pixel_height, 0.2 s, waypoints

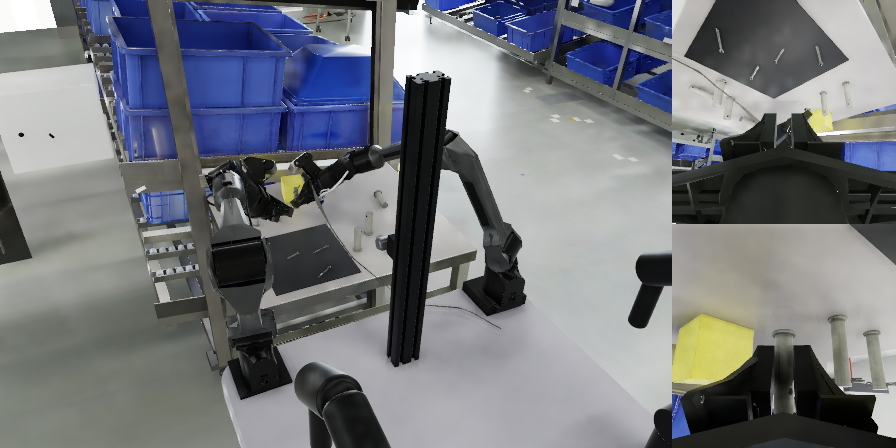R -106 819 1324, -63 69 37, -50 1 -87, 13. L -152 698 1061, 26 77 59, -93 2 38, 15. Camera 870, 0 56 83, 100 0 0

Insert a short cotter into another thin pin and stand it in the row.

R299202047498500500487 L267215169500498502501
